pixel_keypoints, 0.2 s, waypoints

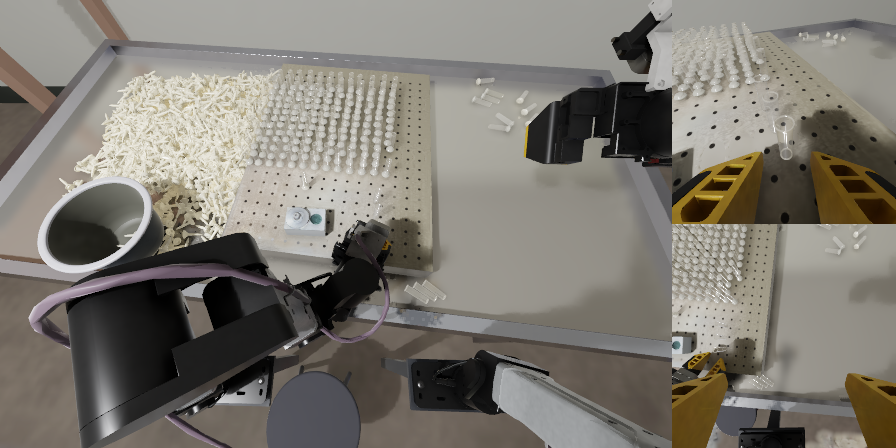R 288 -93 307, 3 -8 100, 100 3 -3, 94. L 75 27 556, 44 -62 66, 88 43 -19, 35. Camera 608, -1 -43 -90

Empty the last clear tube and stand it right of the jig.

R878328500693381500796383500 L505576416544522437516500432
